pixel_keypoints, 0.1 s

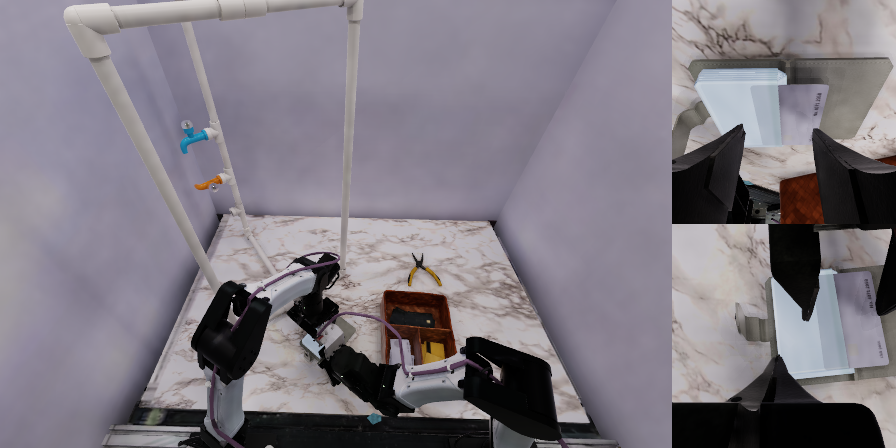R -35 362 766, -63 -10 77, 70 -49 51, 0. L -38 307 817, 0 72 69, 65 -52 55, 51. Camera 834, 1 -71 -71

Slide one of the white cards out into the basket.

R520741511491713517495704516 L490620507499638511478671497
